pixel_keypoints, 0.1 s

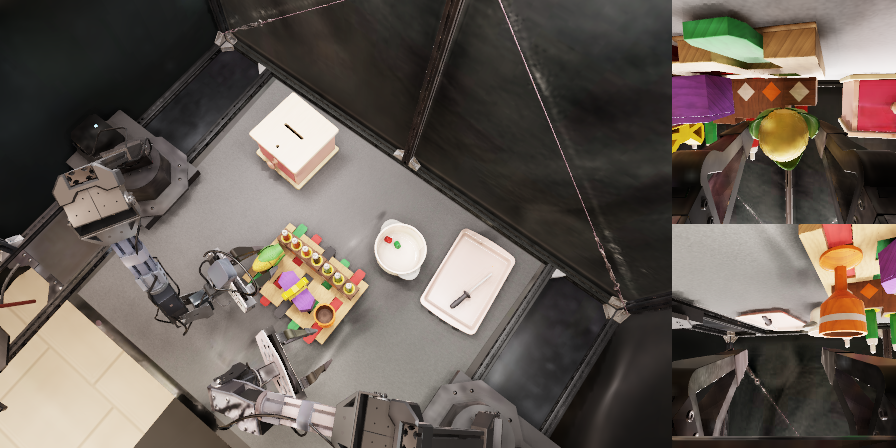R -31 247 956, 77 -23 59, -47 -84 28, 59. L -155 79 1071, 78 -48 41, -59 -77 23, 50. Camera 1107, -1 -29 -96

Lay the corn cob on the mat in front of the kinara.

R434721500495713499475655501 L383597501427548497434564506
